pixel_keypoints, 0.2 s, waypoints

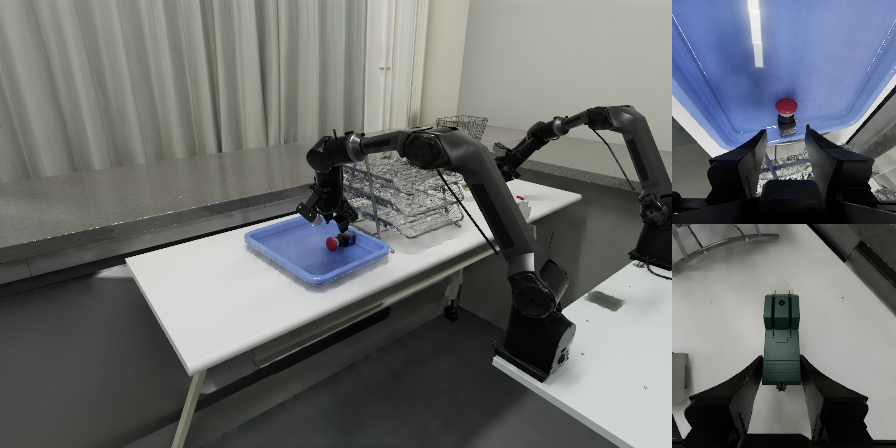R 547 -148 1385, -61 71 36, -5 -49 87, 43. L -2 -4 991, 11 68 73, -66 -50 56, 53. Camera 472, 0 -92 -39

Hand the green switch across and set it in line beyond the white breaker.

R681402495659444488653438480 L495444498491487497508507501
